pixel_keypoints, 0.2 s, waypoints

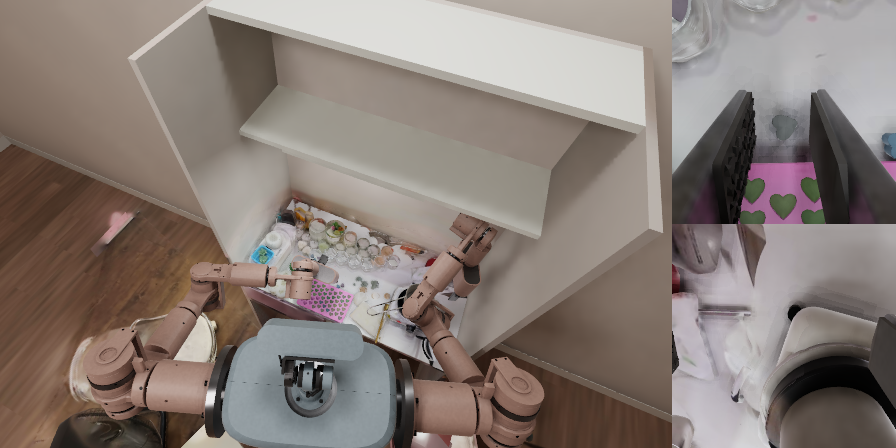R 394 210 1237, -3 54 84, -9 84 -54, 82. L -46 181 1346, 15 19 97, 91 35 -21, 23. Camera 1274, 2 -54 -84

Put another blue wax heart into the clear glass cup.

R626569500 L481572509494579508481572509
